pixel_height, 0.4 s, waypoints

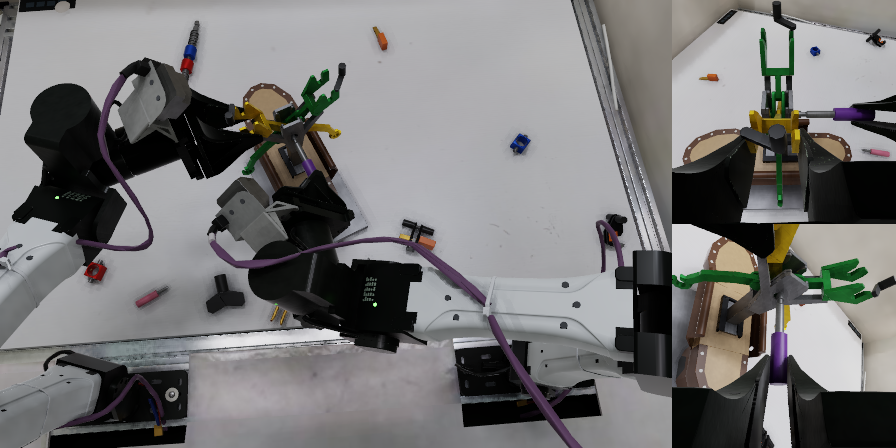R -40 591 268, -25 19 95, 66 -68 32, 14. L -119 556 330, 90 6 44, 44 0 -90, 35. Camera 804, -1 94 33, 100 1 0

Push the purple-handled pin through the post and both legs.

R313183208499500498486 L247125248500500500465
